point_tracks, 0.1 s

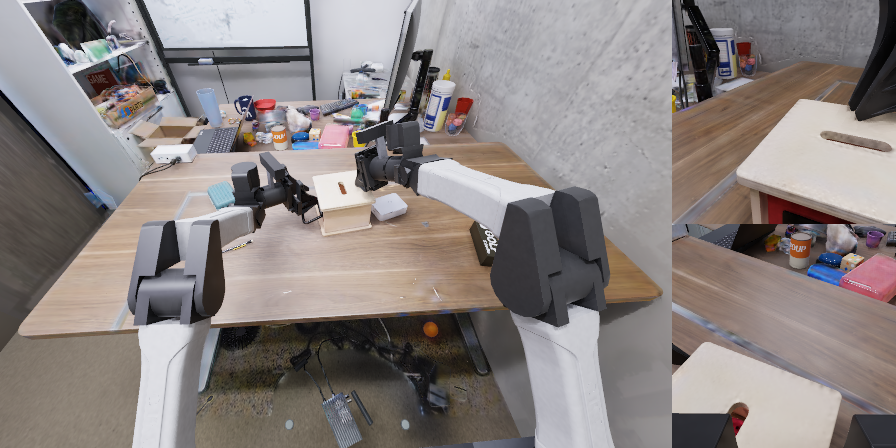R 70 -115 687, -51 -21 83, 81 -44 39, 20. L -73 -83 721, 82 -34 46, 57 59 -57, 64. Camera 542, -1 -69 -73
0: (390.7, 186.4, 0.587)
1: (355.4, 185.6, 0.679)
2: (366.3, 180.3, 0.695)
10: (272.9, 208.6, 0.667)
11: (318.6, 203.6, 0.697)
12: (304.1, 188.6, 0.745)

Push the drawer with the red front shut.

0: (388.0, 189.7, 0.592)
1: (353.3, 189.5, 0.685)
2: (364.2, 184.3, 0.701)
10: (273.9, 209.7, 0.669)
11: (319.5, 205.2, 0.699)
12: (305.3, 189.9, 0.748)
